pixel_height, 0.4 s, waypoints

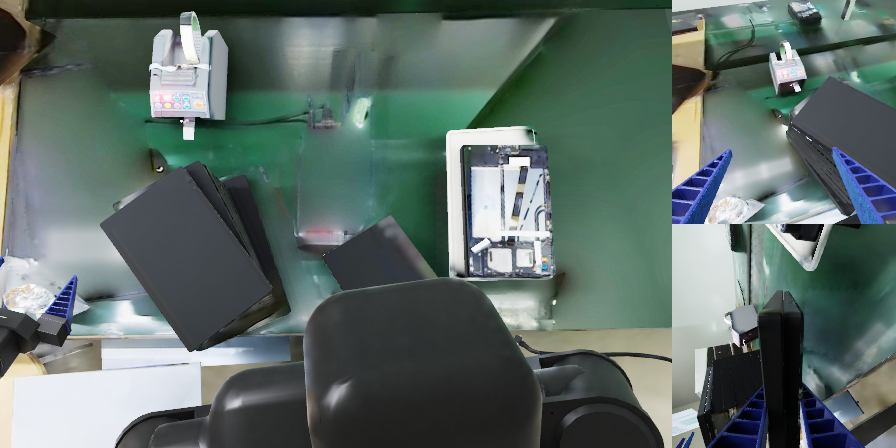R 148 996 -22, -47 41 78, 22 91 -35, 27. L -405 764 58, 20 57 80, 97 -1 -24, 103. Camera 1122, 0 99 16, 100 0 0

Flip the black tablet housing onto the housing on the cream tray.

R428323154483516536473
